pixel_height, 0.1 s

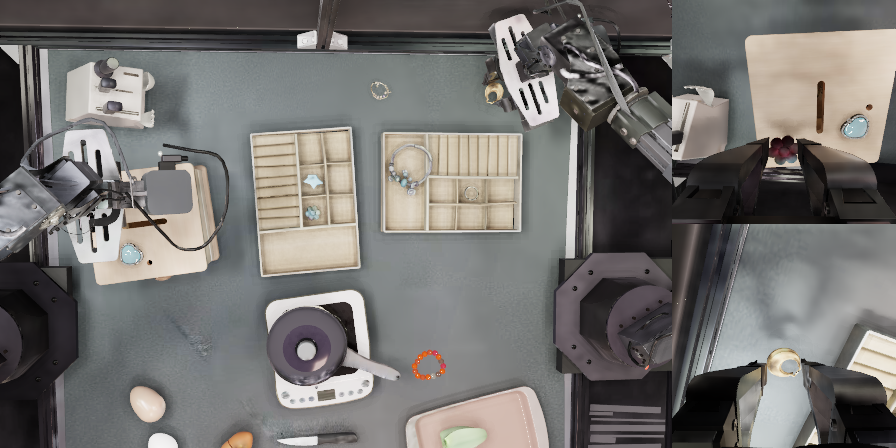R 300 825 141, 3 100 -5, 35 -6 -93, 27. L -225 714 -13, 0 100 -1, 8 -1 -100, 22. Camera 868, 7 99 -7, 100 -7 0

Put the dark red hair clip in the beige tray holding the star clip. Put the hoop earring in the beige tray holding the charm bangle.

R495086056504499502473 L118196154500500500478
